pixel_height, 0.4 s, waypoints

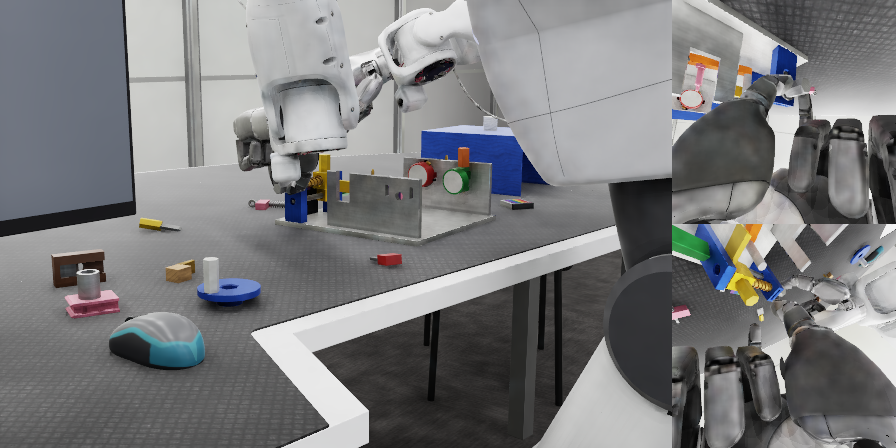R -19 120 1279, -30 87 -40, 79 0 -61, 29, tips -52 -77 196, -49 -114 196, -28 -79 94, -8 -80 88, 11 -86 81. L -77 186 1203, -2 89 46, -76 -31 56, 12, tips -45 88 187, -46 112 189, -26 85 90, -5 87 85, 13 92 75. Camera 251, 0 20 98, 100 0 0

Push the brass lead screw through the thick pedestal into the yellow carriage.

R324137131500500500502t500500500i500500500m500500500 L284186065500500500516t497494503i499504501
